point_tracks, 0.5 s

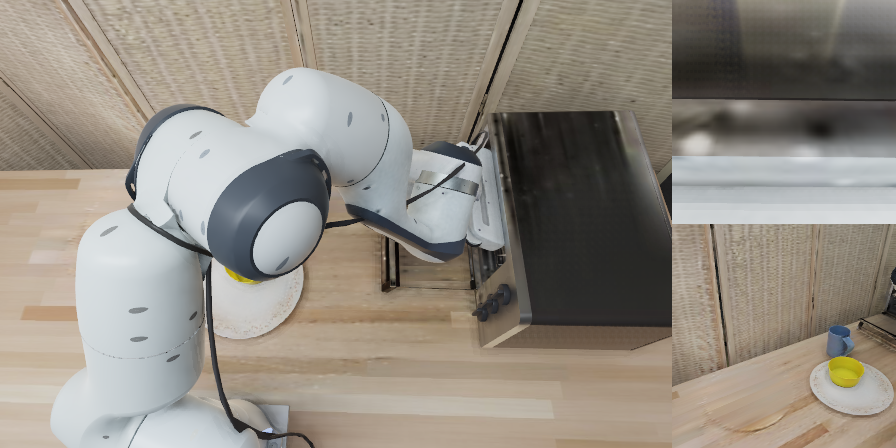R 346 -33 854, 91 21 36, -3 90 -44, 47. Camera 919, -6 -44 -89
0: (466.2, 191.6, 0.811)
1: (513.7, 191.6, 0.869)
2: (518.9, 222.2, 0.840)

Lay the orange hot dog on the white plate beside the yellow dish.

0: (462.4, 188.2, 0.802)
1: (510.9, 190.5, 0.859)
2: (515.4, 217.2, 0.833)
